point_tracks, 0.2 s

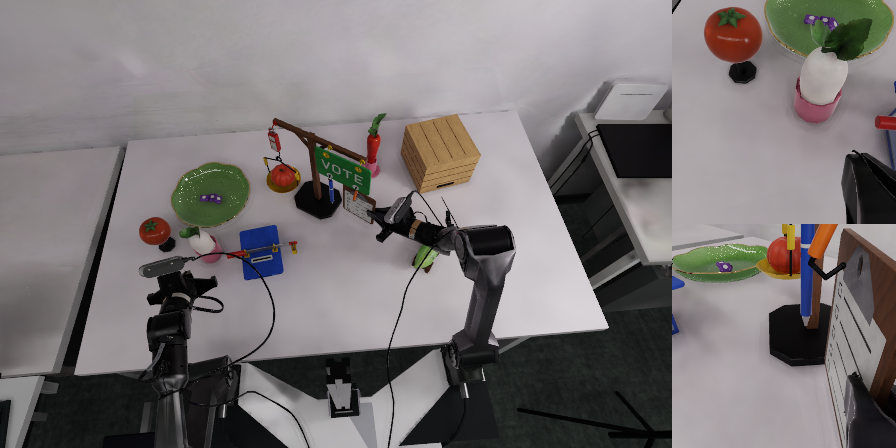R 103 -34 1096, -79 -35 51, 57 -71 40, 5. L -346 122 893, -21 -30 93, 96 -25 14, 0. Camera 1034, -3 -49 -87
0: (408.9, 226.9, 1.035)
1: (369.7, 215.3, 1.092)
2: (374.3, 209.2, 1.101)
10: (179.3, 301.0, 0.781)
11: (192.3, 274.9, 0.894)
12: (183.6, 277.2, 0.892)

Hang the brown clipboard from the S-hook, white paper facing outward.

0: (407.5, 228.3, 1.034)
1: (368.6, 216.1, 1.091)
2: (372.4, 211.1, 1.098)
10: (179.3, 301.0, 0.781)
11: (192.2, 274.9, 0.894)
12: (183.6, 277.2, 0.892)
